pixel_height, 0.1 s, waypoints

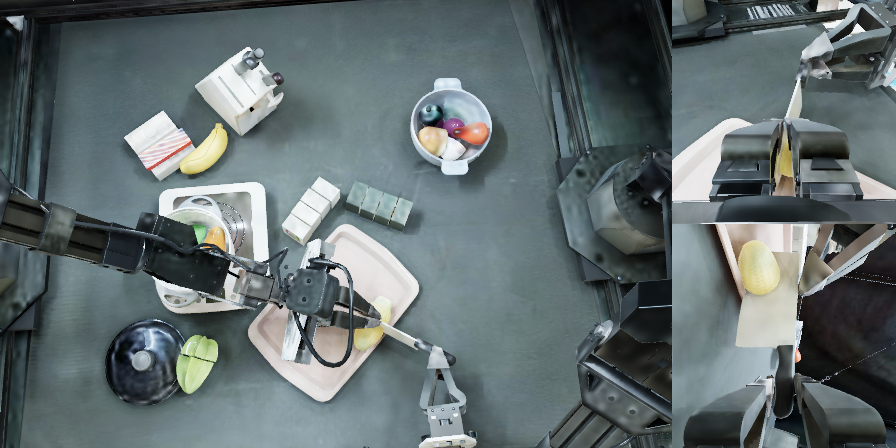R 125 728 42, -10 20 97, -18 -97 18, 15. L 44 729 91, 90 38 -20, -22 0 -98, 0. Camera 798, -1 96 29, 100 1 0

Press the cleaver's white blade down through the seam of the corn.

R435356066501500500485 L374317083501500504500
